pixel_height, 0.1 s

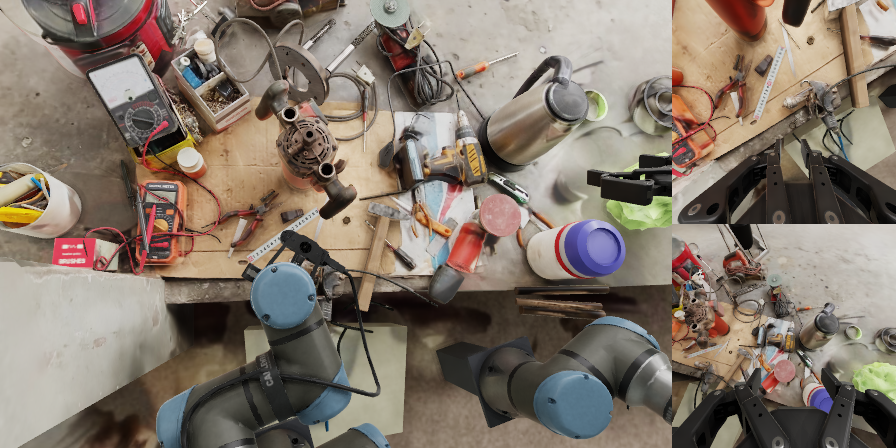R 485 488 185, -12 89 44, 95 -2 30, 88. L 2 776 17, 0 100 6, 86 3 -50, 33. Camera 908, 14 97 18, 99 -14 0

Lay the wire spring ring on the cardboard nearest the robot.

L280289116497505500499
